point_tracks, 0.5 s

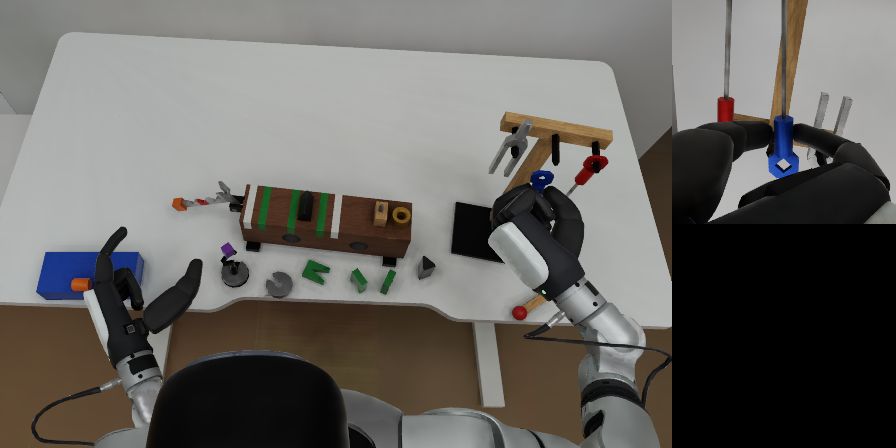R 282 -47 754, 28 -85 45, -96 -20 21, 16, tips -11 96 188, -10 127 191, -17 98 120, -37 101 116, -58 102 120. L -265 40 786, 35 -83 44, -92 -40 -2, 102, tips -6 42 204, -4 162 209, 5 92 125, 26 97 121, 46 101 126. Camera 868, 5 -45 -89
0: (526.0, 265.7, 0.699)
1: (549.5, 192.9, 0.750)
2: (523.1, 188.1, 0.757)
3: (-0.011, 0.096, 0.188)
4: (-0.010, 0.127, 0.191)
5: (-0.017, 0.098, 0.120)
6: (-0.037, 0.101, 0.116)
7: (-0.058, 0.102, 0.120)
10: (112.1, 326.1, 0.734)
11: (116.8, 235.0, 0.785)
12: (193.8, 267.8, 0.788)
13: (-0.006, 0.042, 0.204)
14: (-0.004, 0.162, 0.209)
15: (0.005, 0.092, 0.125)
16: (0.026, 0.097, 0.121)
17: (0.046, 0.101, 0.126)

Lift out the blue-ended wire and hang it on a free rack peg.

0: (534.7, 259.2, 0.697)
1: (555.0, 186.0, 0.747)
2: (540.3, 182.7, 0.752)
3: (-0.011, 0.096, 0.189)
